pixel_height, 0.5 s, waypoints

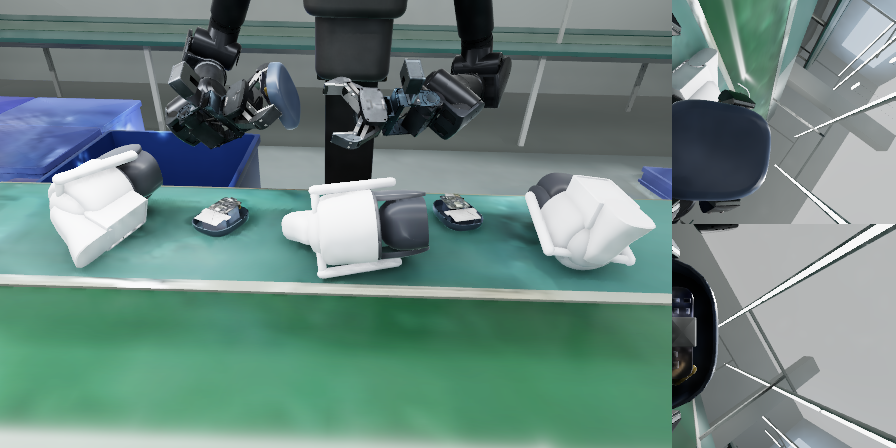R -91 197 805, 85 -47 -25, 1 49 -87, 100. L -24 246 809, -97 -6 -25, -16 -59 79, 106. Camera 512, 1 52 85, 100 -2 0

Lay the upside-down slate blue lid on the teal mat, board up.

R300117249468463549482 L381147207529450462501
